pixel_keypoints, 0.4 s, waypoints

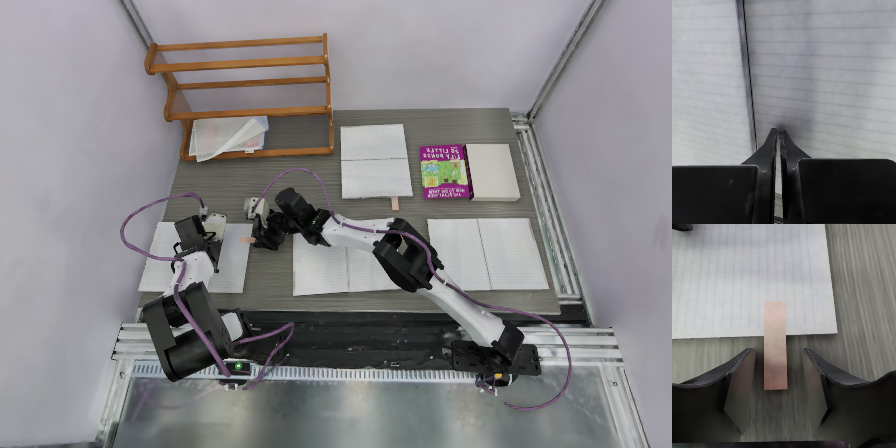R -223 37 1046, -90 17 40, 5 -88 48, 39. L -361 111 1013, -26 0 97, 95 18 26, 0. Camera 949, -5 -47 -88

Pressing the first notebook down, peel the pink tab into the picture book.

R458510501422533504424510500 L368571504376566504368564504
